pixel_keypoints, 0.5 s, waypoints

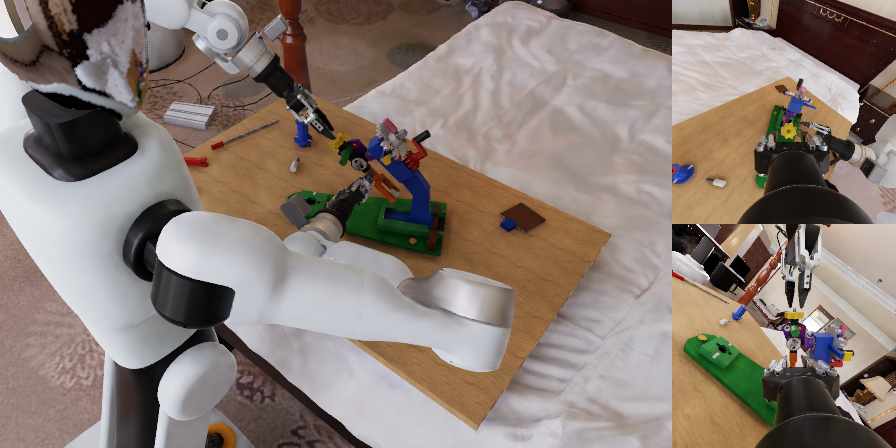R 63 -100 1185, 41 -55 72, 65 -38 -66, 34. L -13 -195 1160, 69 62 38, 3 49 -87, 52. Camera 1003, 0 -72 -70

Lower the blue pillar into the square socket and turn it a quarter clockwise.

R505477495518442497536424493 L451299497492369495492351500
